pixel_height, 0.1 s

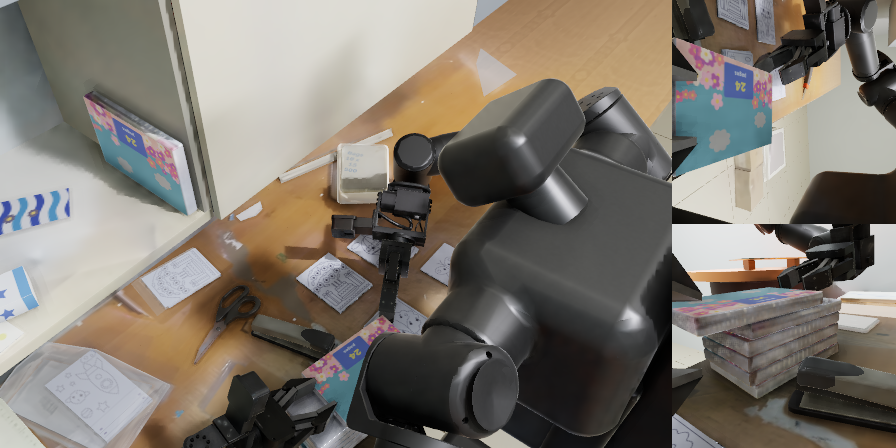R 89 888 640, -18 34 -92, 6 94 33, 52. L -27 870 464, 74 29 61, 64 0 -77, 43. Camera 986, 0 72 69, 100 0 0

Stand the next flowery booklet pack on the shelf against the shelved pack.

R387311099500500500501 L309399135500500500501
